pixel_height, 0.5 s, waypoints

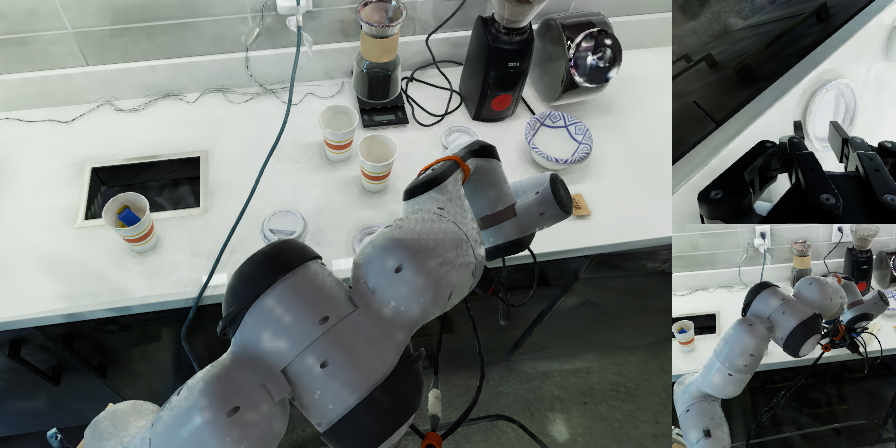R 150 917 531, -55 81 20, -75 -58 31, 26. Camera 972, 0 84 54, 100 0 0

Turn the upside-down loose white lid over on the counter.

R393249021504501501501
